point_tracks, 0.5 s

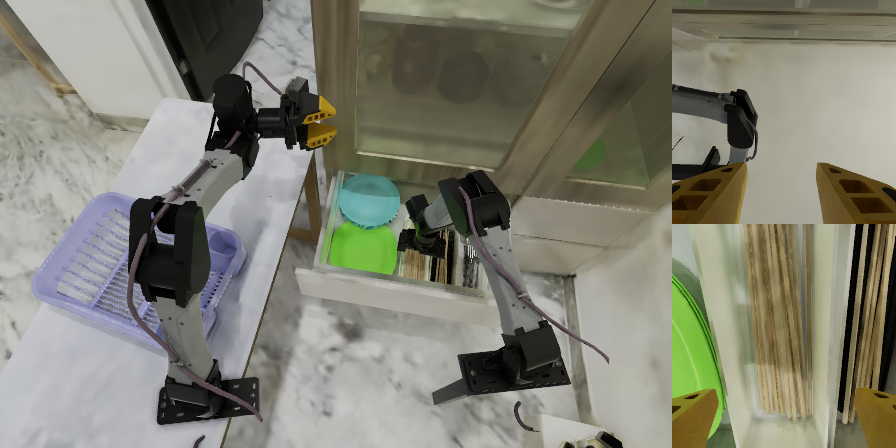R 264 82 1239, 7 37 93, 97 17 -14, 85. L -12 -195 751, 100 -2 -2, -3 -50 -87, 42. Camera 860, -2 -47 -88
0: (425.0, 237.3, 1.128)
1: (403.1, 247.1, 1.247)
2: (436.5, 253.1, 1.232)
10: (267.1, 123.3, 0.754)
11: (329.0, 109.5, 0.724)
12: (330.4, 133.2, 0.778)

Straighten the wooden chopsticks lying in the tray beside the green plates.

0: (428.3, 227.1, 1.148)
1: (417.7, 243.0, 1.264)
2: (445.5, 244.1, 1.236)
10: (267.1, 123.4, 0.754)
11: (329.0, 109.5, 0.724)
12: (330.4, 133.2, 0.778)
